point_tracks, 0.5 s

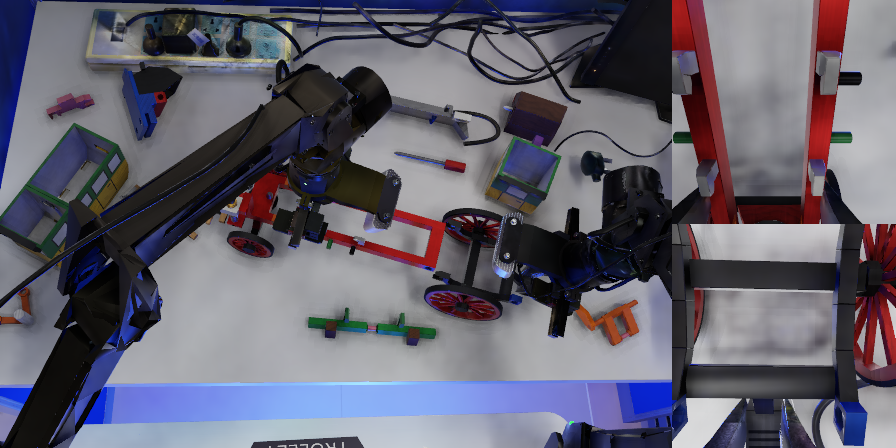R 250 77 862, -40 27 88, 28 -88 39, 22. L -32 -21 842, -6 39 92, -28 88 -39, 64. Camera 856, 6 -38 -92
0: (594.4, 262.6, 0.757)
1: (523.6, 297.2, 0.853)
2: (528.8, 268.0, 0.870)
10: (313.5, 163.6, 0.731)
11: (301.1, 236.7, 0.826)
12: (320.3, 179.7, 0.858)

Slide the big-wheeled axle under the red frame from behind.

0: (570.5, 255.7, 0.759)
1: (504.3, 283.6, 0.860)
2: (506.9, 269.8, 0.868)
10: (313.3, 163.7, 0.731)
11: (305.9, 222.2, 0.833)
12: (315.7, 193.3, 0.850)
